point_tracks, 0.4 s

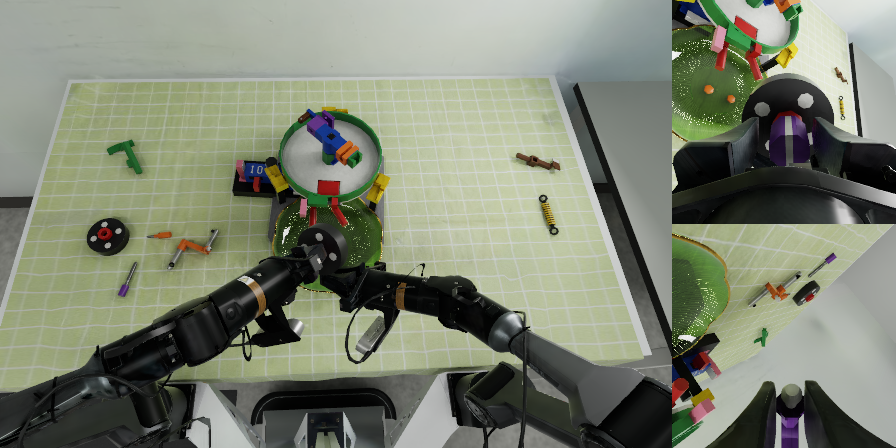R -12 96 711, -87 -11 48, -48 34 -80, 14. L -45 52 629, 50 -32 81, 75 -30 -59, 43. Camera 868, 3 -41 -91
0: (392.5, 290.9, 0.654)
1: (334.0, 273.6, 0.724)
2: (324.4, 282.3, 0.697)
10: (257.3, 291.3, 0.532)
11: (322.1, 251.8, 0.611)
12: (293.6, 261.7, 0.647)

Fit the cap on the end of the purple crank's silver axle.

0: (392.7, 290.5, 0.656)
1: (332.7, 274.9, 0.722)
2: (327.1, 279.9, 0.705)
10: (257.2, 291.2, 0.531)
11: (323.0, 251.9, 0.608)
12: (294.4, 261.7, 0.646)
